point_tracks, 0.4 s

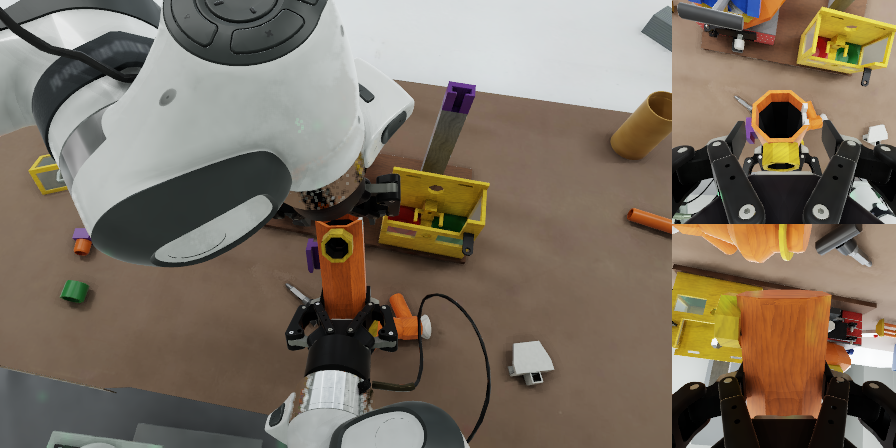R 15 100 615, 9 -50 86, -99 2 12, 59. L 5 -8 515, 13 26 96, 99 -2 -13, 74. Camera 763, 1 -46 -89
0: (339.1, 359.2, 0.512)
1: (374.1, 294.3, 0.611)
2: (319.1, 294.1, 0.620)
10: (324.0, 181.8, 0.400)
11: (379.4, 216.2, 0.509)
12: (301.2, 217.7, 0.521)

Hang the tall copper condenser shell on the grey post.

0: (340.9, 360.6, 0.513)
1: (361.7, 295.5, 0.613)
2: (334.4, 295.4, 0.618)
10: (322.9, 182.3, 0.400)
11: (378.1, 217.2, 0.509)
12: (299.7, 218.6, 0.521)
